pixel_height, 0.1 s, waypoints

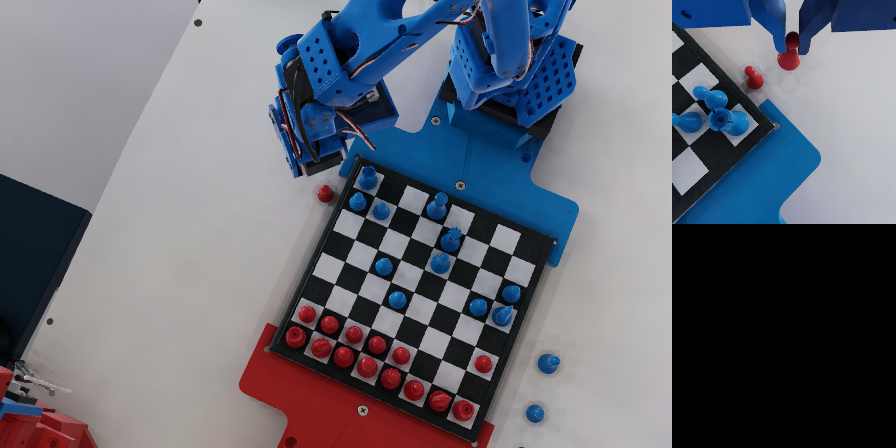R -19 674 237, 1 100 -2, -33 2 94, 4. Camera 725, 0 97 26, 100 0 0

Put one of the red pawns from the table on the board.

R331194063499500501496
